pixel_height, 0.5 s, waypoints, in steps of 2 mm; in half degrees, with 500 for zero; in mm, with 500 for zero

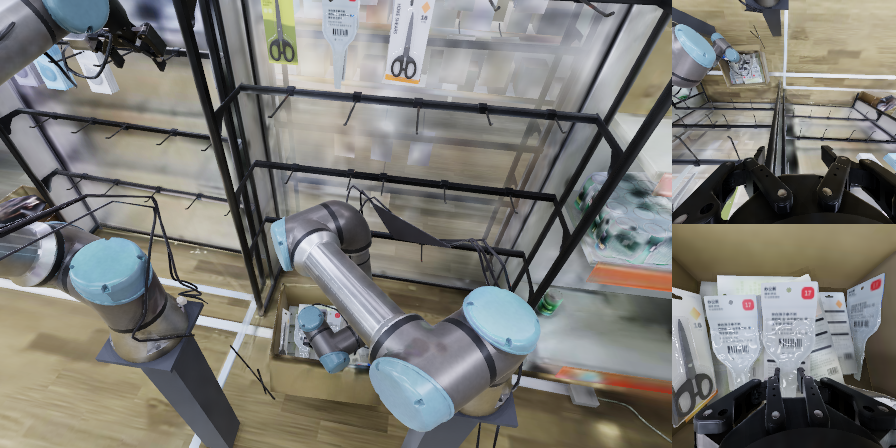R -35 1257 639, 13 98 18, 99 -11 -12, 30. L -403 308 786, 6 88 47, -99 -1 14, 87. Camera 1453, 0 70 71, 100 0 0

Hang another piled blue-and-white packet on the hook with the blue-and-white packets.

R327315183518501506490
